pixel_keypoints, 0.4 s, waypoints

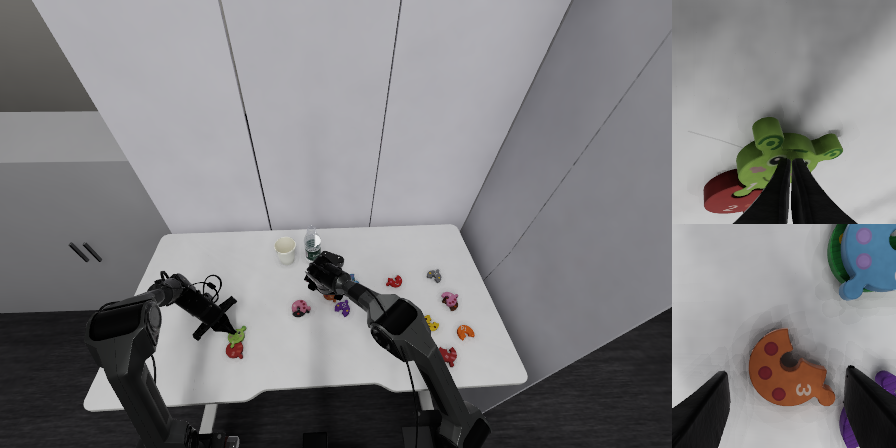R -23 220 954, 8 44 90, 93 29 -23, 62. L -314 320 870, 50 70 50, 66 -69 30, 0. Camera 880, 1 -69 -72

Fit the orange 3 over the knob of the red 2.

R490585528482592526507607521 L369626503399655503394663503
